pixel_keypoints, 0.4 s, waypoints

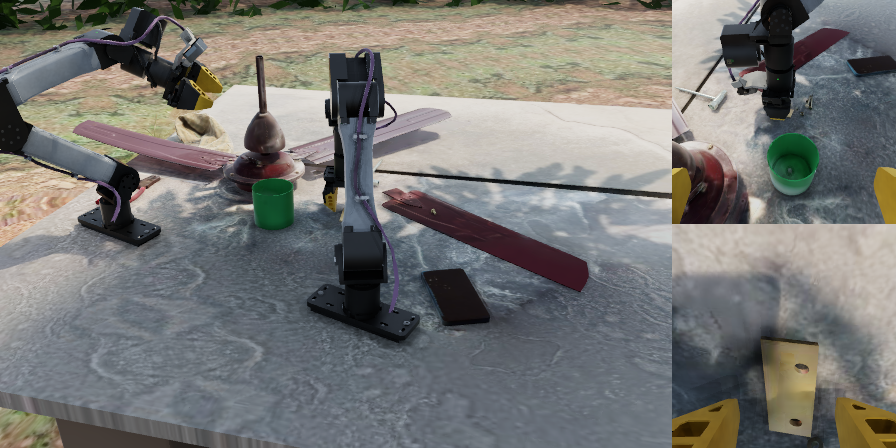R 24 -39 1513, 0 87 49, 99 8 -15, 45. L -259 -272 1389, 91 38 16, -4 47 -88, 93. Camera 711, -1 -88 -48

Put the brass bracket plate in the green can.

R511409505495479504527483503 L323272500372321498383295502
